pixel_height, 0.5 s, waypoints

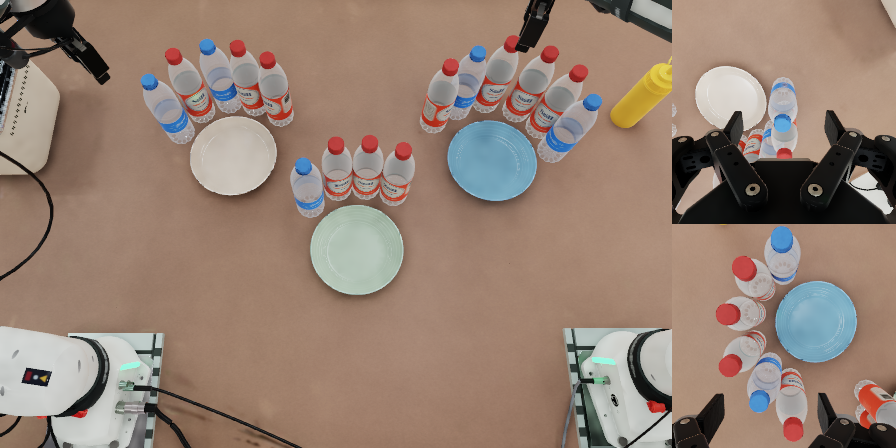R 315 713 584, 1 100 0, -34 0 -94, 80. L -438 713 522, 0 100 0, -75 0 66, 80. Camera 1048, -2 95 31, 100 2 0

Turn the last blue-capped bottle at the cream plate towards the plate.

done
